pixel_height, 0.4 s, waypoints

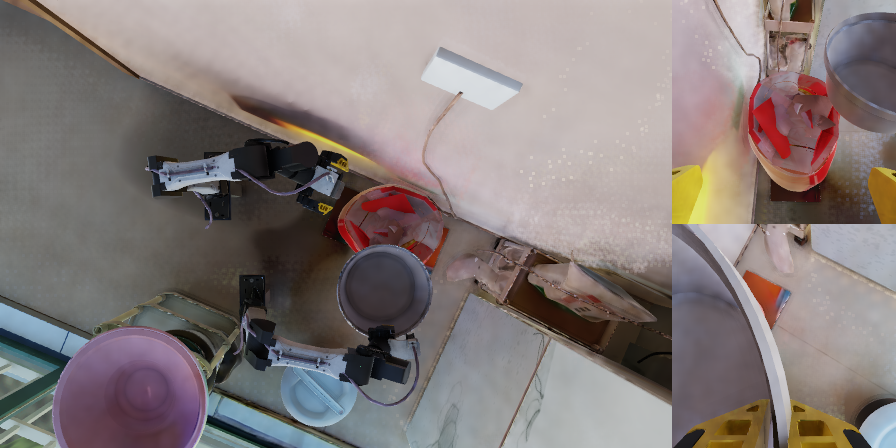R 164 1475 -319, 42 88 23, 13 19 -97, 6. L 11 1330 72, 74 59 -32, -39 -1 -92, 93. Camera 1997, 1 100 -1, 100 -1 0

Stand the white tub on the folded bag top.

R401275527502514496494 L336188666500500500501
